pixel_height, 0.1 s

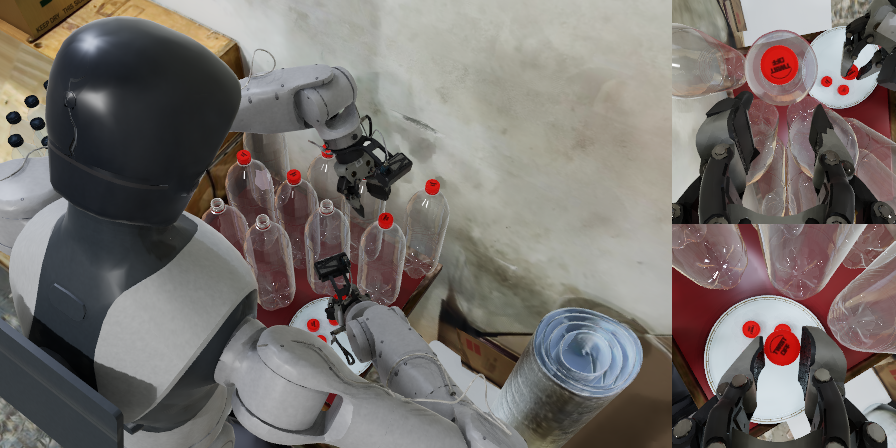R 8 1202 633, -28 70 66, 92 -1 40, 29. L 67 1022 750, 36 86 -37, -72 0 -70, 43. Camera 1356, 0 82 57, 100 0 0

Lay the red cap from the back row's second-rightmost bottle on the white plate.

R341311116500501501471 L369203333502499501501
